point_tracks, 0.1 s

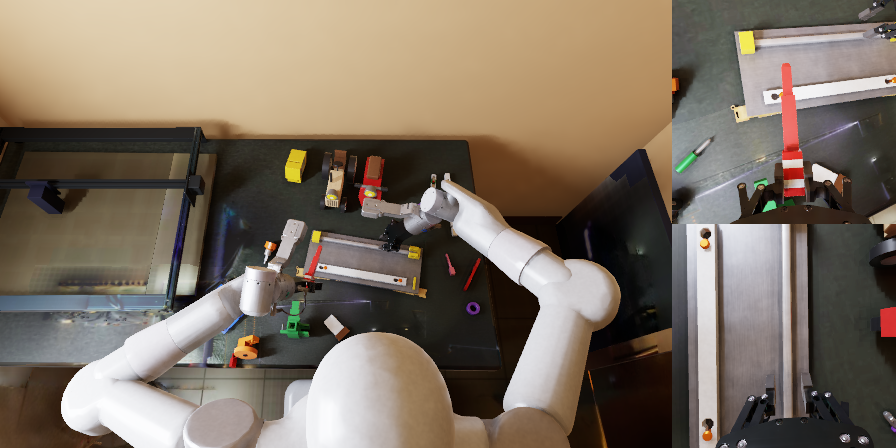R 134 49 1223, -44 36 82, 13 -88 46, 24. L -73 143 1083, 29 6 95, 94 15 -30, 18. Camera 1191, 0 -42 -91
0: (409.4, 226.3, 1.124)
1: (383.8, 248.9, 1.213)
2: (385.1, 234.7, 1.233)
10: (286.7, 285.9, 0.969)
11: (313.4, 283.9, 1.078)
12: (299.2, 280.9, 1.089)

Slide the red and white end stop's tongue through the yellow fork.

0: (408.6, 225.8, 1.122)
1: (384.1, 249.0, 1.211)
2: (385.3, 234.7, 1.231)
10: (296.3, 289.8, 0.966)
11: (319.0, 286.8, 1.077)
12: (311.4, 285.2, 1.083)
